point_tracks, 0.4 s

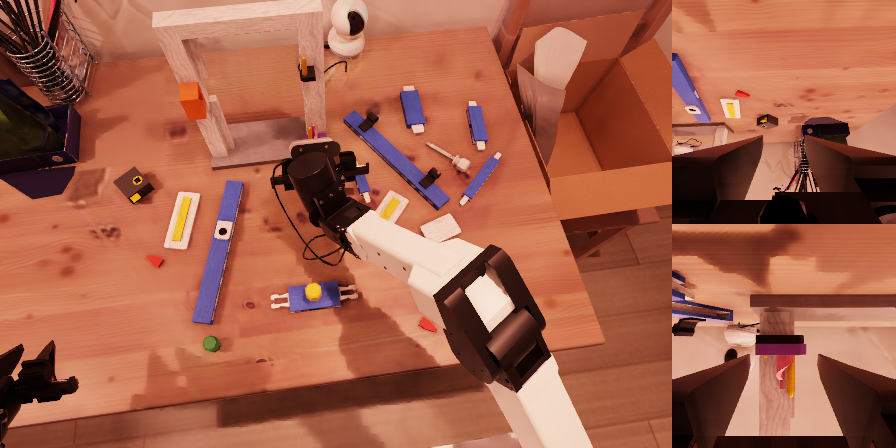R -37 -132 810, -13 -62 77, -99 13 -6, 55. L -399 170 568, -12 -40 91, -99 10 -8, 39. Camera 752, 0 -40 -91
0: (322.8, 189.9, 0.718)
1: (335.8, 151.8, 0.813)
2: (296.4, 156.5, 0.808)
10: (-25.2, 427.4, 0.459)
11: (10.2, 355.1, 0.566)
12: (56.8, 349.6, 0.571)

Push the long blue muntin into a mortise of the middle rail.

0: (350.2, 168.7, 0.702)
1: (366.4, 141.1, 0.805)
2: (325.9, 141.4, 0.802)
10: (36.2, 388.9, 0.482)
11: (53.8, 328.2, 0.587)
12: (99.2, 322.5, 0.595)
